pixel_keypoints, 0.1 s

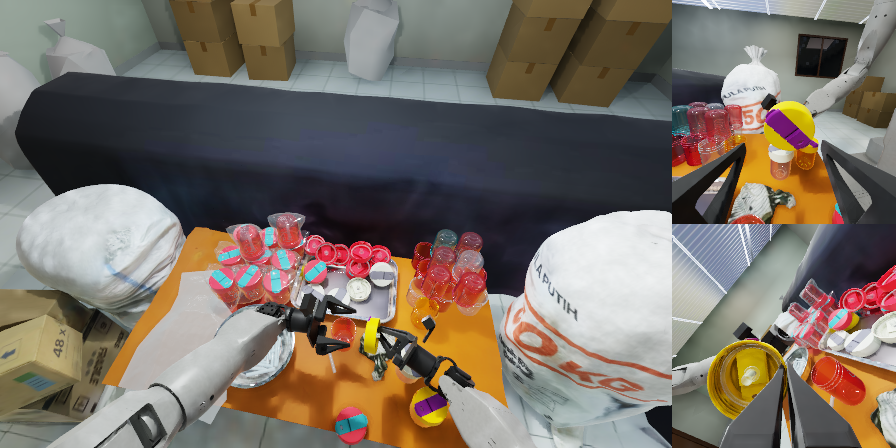R 109 271 765, -80 -51 31, 29 13 95, 4. L 32 256 748, 97 4 -26, -21 69 -69, 89. Base. Camera 965, 0 -66 -75

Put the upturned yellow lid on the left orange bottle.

R586706500543661503544659494 L470645498511688494519623501 B500500500
